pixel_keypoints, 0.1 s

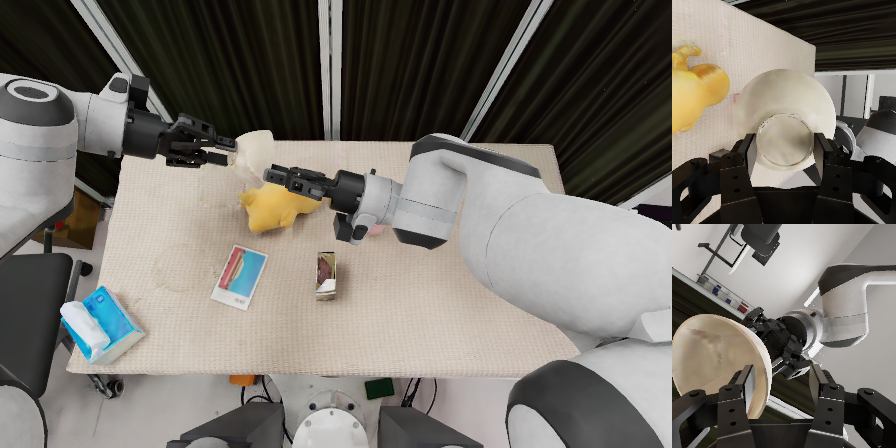R -108 -89 636, -96 -24 -15, 7 31 -95, 45. L -204 -130 652, 85 12 52, 52 -34 -78, 45. Camera 871, 1 -36 -93

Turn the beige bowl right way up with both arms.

R495444509433414512430421504 L314371498390387511384403481
